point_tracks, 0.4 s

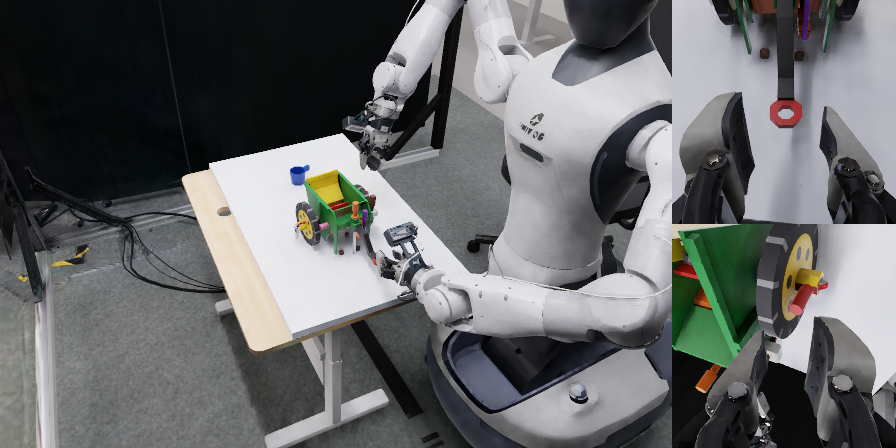R 87 -159 1478, -29 89 34, 82 5 57, 24. L 122 78 1273, -47 -32 82, 87 -30 39, 42. Camera 971, 0 -78 -63
0: (381.0, 125.9, 1.437)
1: (360.9, 166.2, 1.466)
2: (373.4, 168.0, 1.491)
10: (416.6, 276.7, 1.174)
11: (397.2, 252.4, 1.284)
12: (375.8, 260.8, 1.261)

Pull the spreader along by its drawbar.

0: (381.0, 126.1, 1.437)
1: (361.0, 166.3, 1.466)
2: (373.4, 168.1, 1.491)
10: (418.6, 276.4, 1.165)
11: (399.0, 247.3, 1.269)
12: (377.1, 255.7, 1.245)
